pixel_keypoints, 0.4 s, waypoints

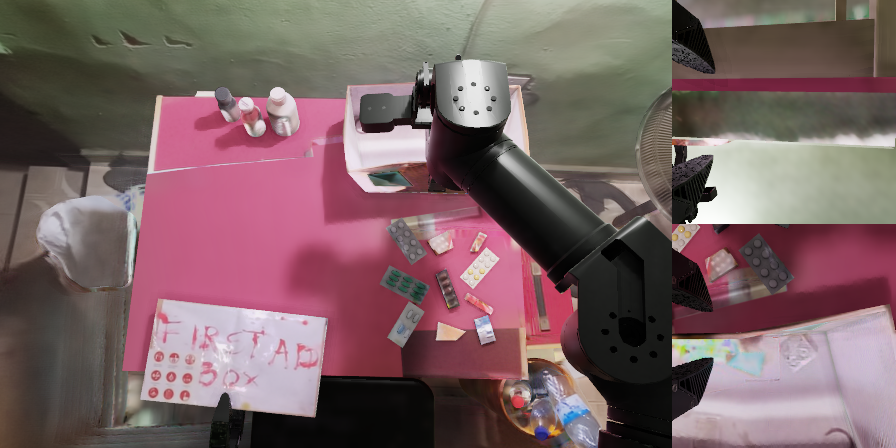R 174 -93 818, 8 32 94, 6 -95 32, 44. L -181 288 813, 7 -97 22, -1 -22 -98, 75. Camera 873, -1 -22 -98

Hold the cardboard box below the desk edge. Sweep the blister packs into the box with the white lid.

R607372502598445503598400501 L390847500392744502404735496
